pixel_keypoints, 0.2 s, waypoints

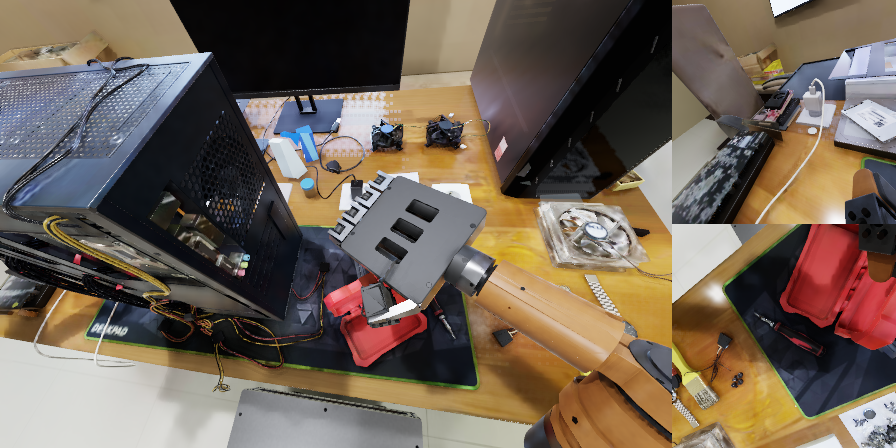R 62 78 408, 15 57 80, 15 79 -59, 55, tips -95 -73 149, -106 -129 153, -83 -148 151, -37 -90 42, -19 -109 35. L -510 -15 543, -32 -11 94, 57 -82 10, 97, tips -95 63 157, -137 165 150, -113 186 147, -37 90 43, -19 109 34. Camera 499, -12 -52 -84

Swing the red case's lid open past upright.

R528501524528534514536587524t500501501i500500500m500500500r500500500l500500500 L241498500294461499263519501t500501499i500500500m500500500r500500500l500500500
